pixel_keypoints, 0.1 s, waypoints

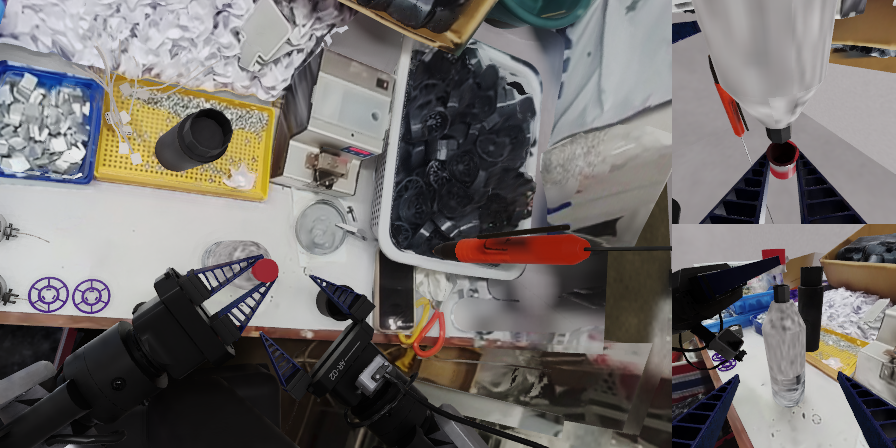R -61 114 707, -68 -71 -18, 63 -69 35, 102. L -83 52 591, 80 -58 16, -53 -81 -25, 26. Camera 803, 43 -6 -90

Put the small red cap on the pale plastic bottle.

R508710503417677501478573503 L342656507427552512437574499
